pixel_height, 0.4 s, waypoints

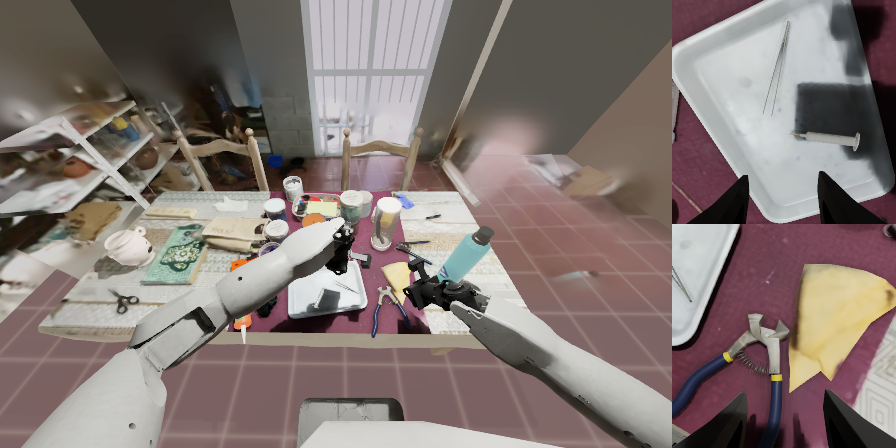R 249 669 298, -26 82 51, 89 0 45, 44. L 5 652 367, 0 100 0, -26 0 -97, 39. Base. Camera 827, -1 75 66, 100 1 0

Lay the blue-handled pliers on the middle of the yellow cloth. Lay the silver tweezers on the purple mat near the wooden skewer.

R408294135498501499501 L341271149502507500488 B500500500
